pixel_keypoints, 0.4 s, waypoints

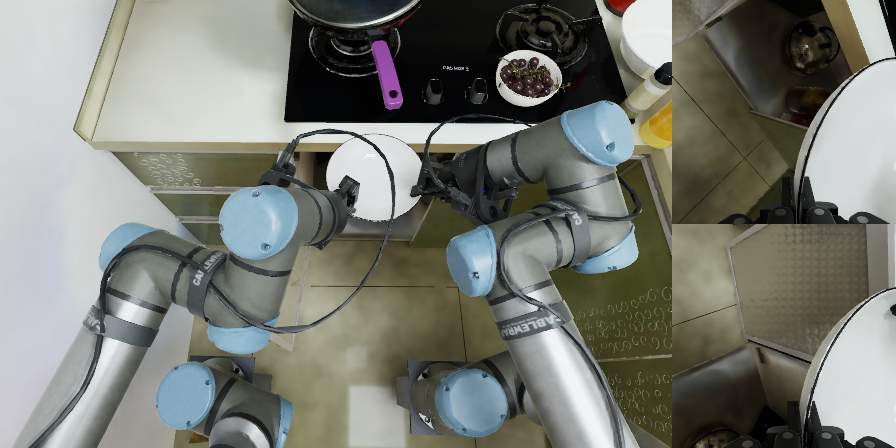R 151 -59 697, -52 16 84, -80 -44 -41, 6. L 21 -23 684, 33 -9 94, 48 -84 -25, 6. Camera 1409, -1 -38 -93

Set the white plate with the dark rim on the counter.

R636426500592462508572442492 L487487500515474501509488499
